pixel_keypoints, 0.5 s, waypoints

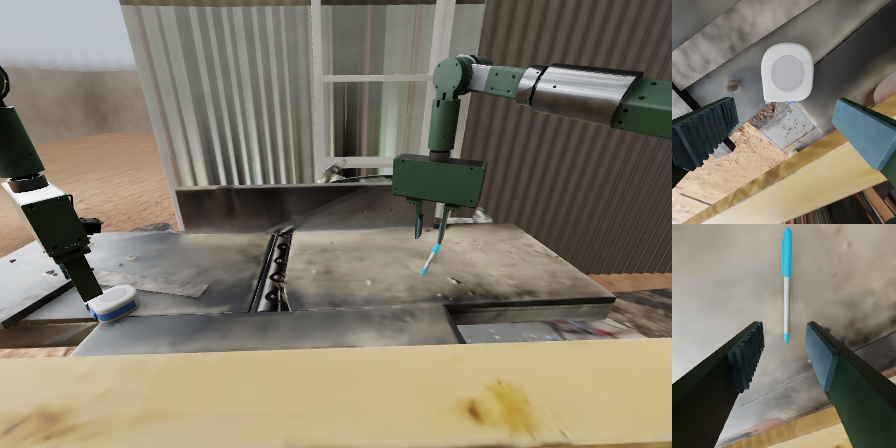R 188 19 586, 3 89 45, 86 21 -47, 38. L -398 86 453, 4 89 45, 79 24 -56, 86. Base. Camera 347, -1 -91 -42

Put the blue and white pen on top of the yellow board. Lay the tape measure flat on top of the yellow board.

R600428500580510498606519503 L209478500257602500237566500 B519484499
